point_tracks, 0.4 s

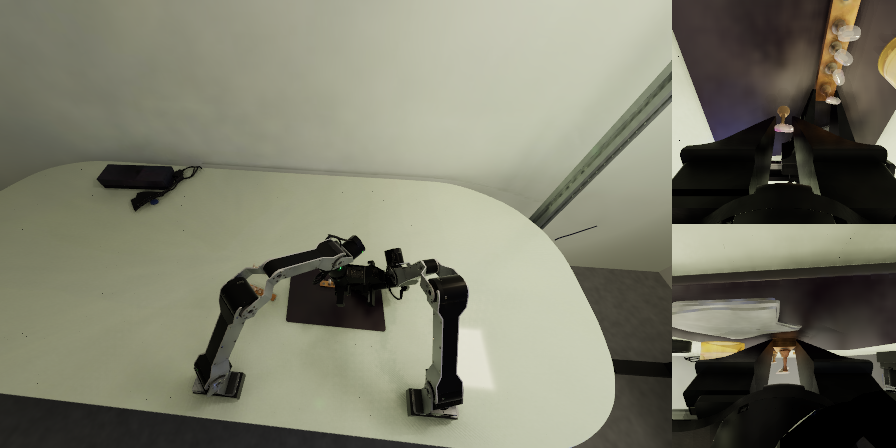R 51 221 968, -86 25 44, -10 77 -63, 20. L 39 222 899, 24 62 75, 7 -78 62, 14. Camera 905, 3 -63 -78
0: (381.8, 280.8, 0.915)
1: (350.6, 280.9, 0.981)
2: (349.8, 291.3, 0.955)
10: (339.2, 273.4, 0.810)
11: (347.9, 286.2, 0.910)
12: (347.5, 295.8, 0.889)

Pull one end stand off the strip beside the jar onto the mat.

0: (381.9, 280.8, 0.915)
1: (350.5, 283.4, 0.974)
2: (350.1, 288.6, 0.962)
10: (350.4, 285.7, 0.820)
11: (357.5, 299.4, 0.915)
12: (357.3, 305.1, 0.902)
